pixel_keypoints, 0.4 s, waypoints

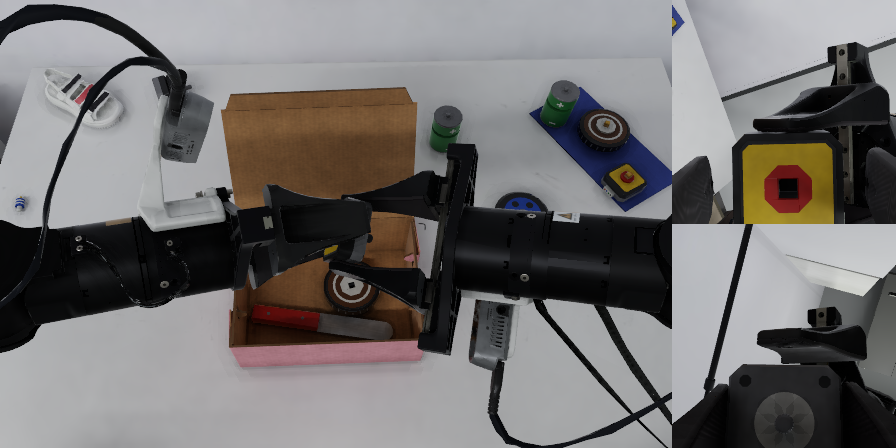R 15 8 438, -93 -9 37, -19 95 -24, 42. L -3 6 433, 94 -15 32, 29 -19 -94, 63. Camera 706, -2 -49 -87

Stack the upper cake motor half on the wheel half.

R691542500523497488518536512 L325553499505504547488520460
